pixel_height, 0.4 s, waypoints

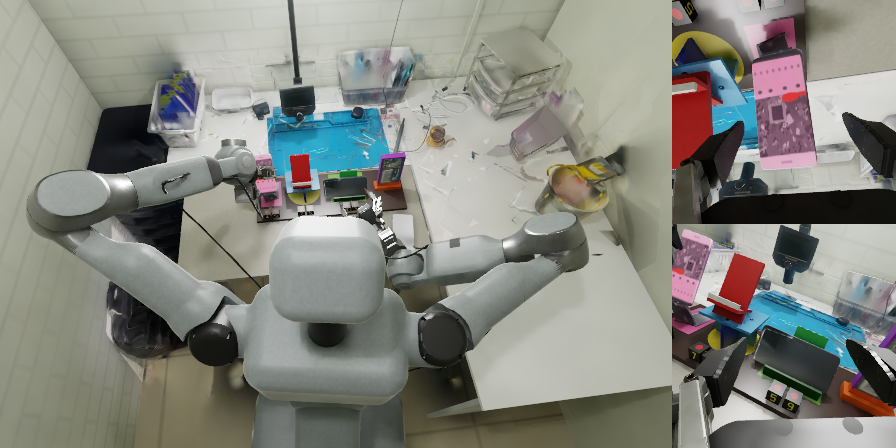R 63 976 657, -40 20 89, 85 -27 45, 86. L -232 966 731, -1 83 56, -100 1 -3, 82. Camera 1140, 1 87 50, 100 -1 0

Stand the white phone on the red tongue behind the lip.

R376208130454527500501 L240176186499520491501
